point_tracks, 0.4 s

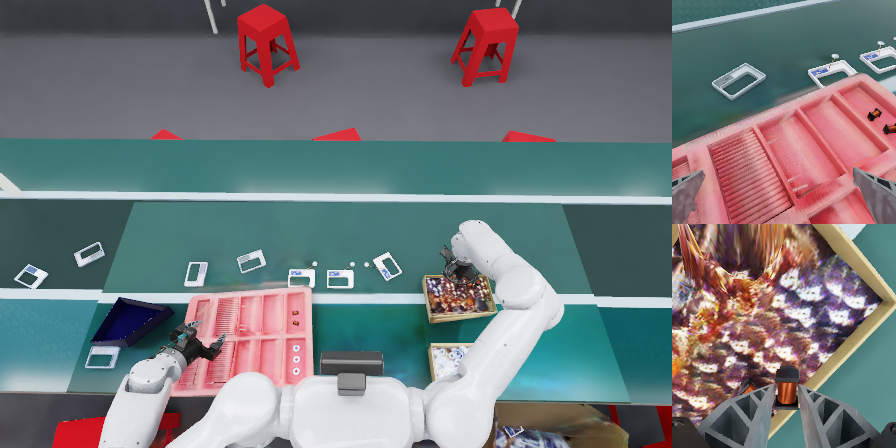R 392 178 1323, 1 53 85, -63 -65 42, 12. L -362 311 1157, 33 -30 89, 91 34 -22, 83. Camera 1319, -1 -53 -85
0: (461.7, 260.7, 1.222)
1: (456.2, 280.3, 1.317)
2: (449.0, 273.5, 1.330)
10: (185.3, 354.4, 1.050)
11: (227.5, 337.0, 1.146)
12: (198.0, 323.0, 1.168)

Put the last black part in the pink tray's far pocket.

0: (457.8, 259.3, 1.214)
1: (451.0, 277.8, 1.311)
2: (446.6, 273.6, 1.320)
